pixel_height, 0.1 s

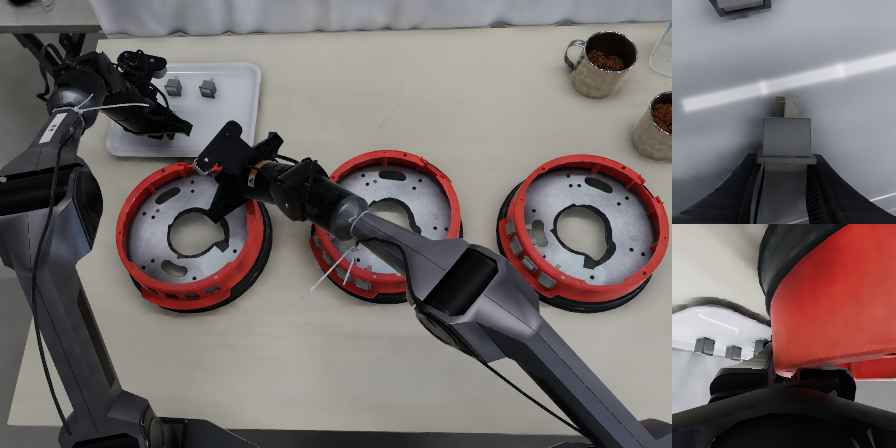R -231 789 424, -64 62 45, -58 0 -82, 12. L -353 831 531, 9 97 23, 94 -1 -33, 23. Camera 853, -6 92 39, 100 7 0

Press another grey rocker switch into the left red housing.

R225177047500501500488 L163130022500500500493
